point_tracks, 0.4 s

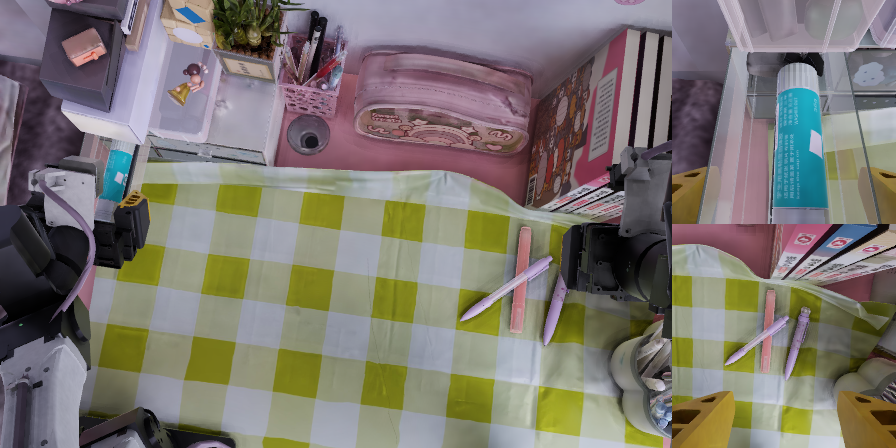R 271 29 728, 1 -8 100, 100 5 -1, 52. L -283 -35 897, 13 -65 75, 99 15 -4, 71. Camera 955, 0 -22 -97
0: (663.0, 271.4, 0.609)
1: (574.3, 251.8, 0.729)
2: (647.2, 255.4, 0.728)
10: (62.3, 263.2, 0.808)
11: (139.0, 200.3, 0.896)
12: (66.2, 189.3, 0.899)

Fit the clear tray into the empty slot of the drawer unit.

0: (663.0, 271.7, 0.609)
1: (573.5, 251.9, 0.728)
2: (647.9, 255.5, 0.728)
10: (64.1, 256.6, 0.807)
11: (137.7, 195.1, 0.896)
12: (73.8, 184.4, 0.900)
